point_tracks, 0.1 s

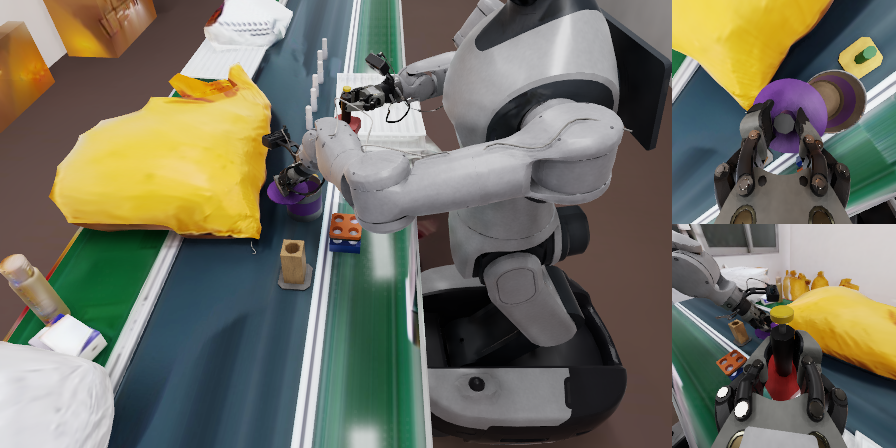R 24 -330 1175, -86 36 -37, -52 -62 59, 28. L -135 -105 1156, -48 33 81, 71 -39 58, 28. Camera 919, 0 -69 -73
0: (380.2, 94.1, 1.219)
1: (349.5, 109.0, 1.161)
2: (340.3, 101.1, 1.190)
10: (305.1, 166.1, 1.058)
11: (293.1, 182.4, 1.170)
12: (279.5, 188.3, 1.142)

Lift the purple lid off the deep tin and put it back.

0: (380.2, 94.0, 1.219)
1: (346.7, 106.6, 1.169)
2: (342.8, 103.3, 1.182)
10: (313.2, 160.5, 1.086)
11: (297.2, 178.6, 1.189)
12: (291.6, 181.0, 1.178)
